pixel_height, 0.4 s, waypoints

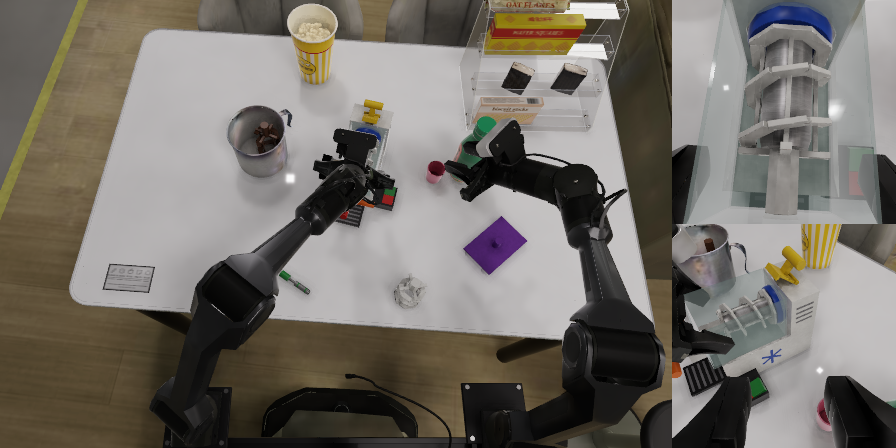R 240 737 436, -61 53 58, 69 0 73, 38. L 54 849 472, 17 78 61, 96 0 -26, 80. Camera 978, 1 92 38, 100 -1 0

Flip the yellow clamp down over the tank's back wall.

R462158242500500500501 L357170129500499500510
